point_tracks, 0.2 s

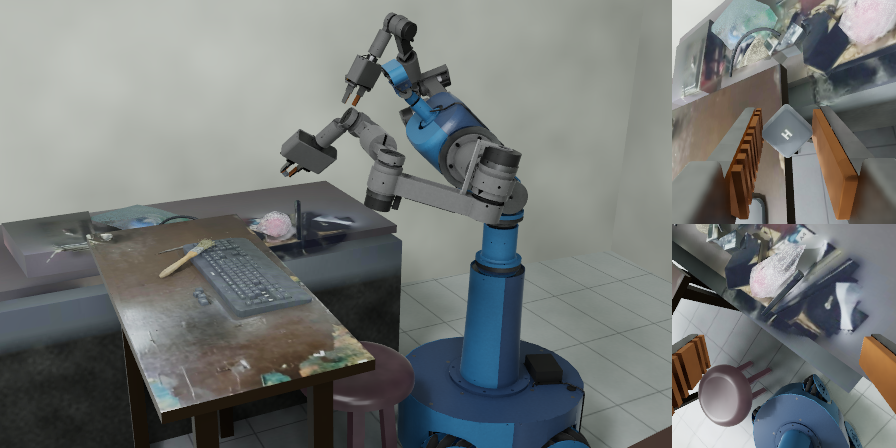R 48 -415 2524, -46 85 26, 47 -2 88, 68. L -142 -156 2205, -61 45 66, 79 38 48, 22. Base. Camera 784, 0 -94 -34
0: (366.9, 68.7, 2.492)
1: (344.1, 99.2, 2.485)
2: (356.0, 102.5, 2.562)
10: (311.7, 150.1, 2.126)
11: (293.5, 173.9, 2.215)
12: (281.9, 168.0, 2.195)
base: (0.000, 0.000, 0.000)

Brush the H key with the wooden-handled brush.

0: (366.8, 68.7, 2.492)
1: (344.1, 99.2, 2.485)
2: (355.9, 102.5, 2.562)
10: (311.7, 150.1, 2.126)
11: (293.0, 173.6, 2.214)
12: (282.5, 168.3, 2.196)
base: (0.000, 0.001, 0.020)
